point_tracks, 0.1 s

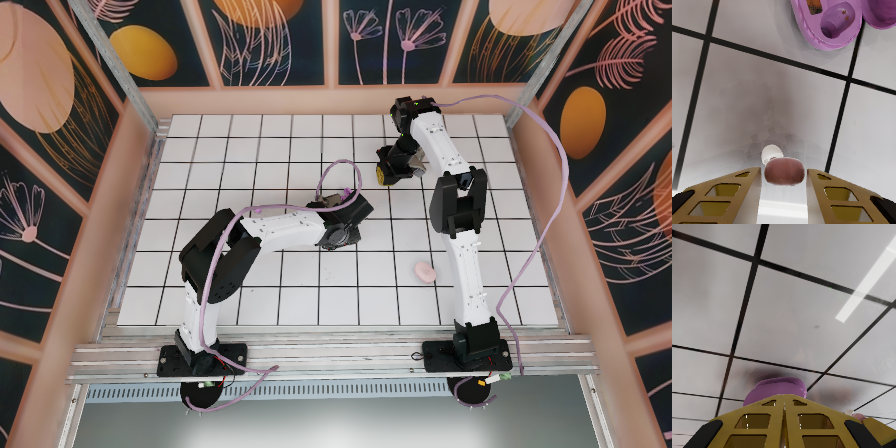R 127 -116 1063, -36 58 74, 36 81 -46, 0. L 15 29 1026, 12 8 99, 95 -29 -9, 20. Camera 953, 0 -48 -88
0: (403.9, 150.2, 0.974)
1: (381.1, 178.8, 1.067)
2: (384.1, 184.3, 1.058)
10: (336.0, 232.3, 0.907)
11: (348.7, 232.8, 1.024)
12: (334.3, 237.2, 1.028)

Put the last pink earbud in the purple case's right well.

10: (330.1, 209.8, 0.888)
11: (351.7, 217.3, 0.995)
12: (339.4, 223.5, 1.003)
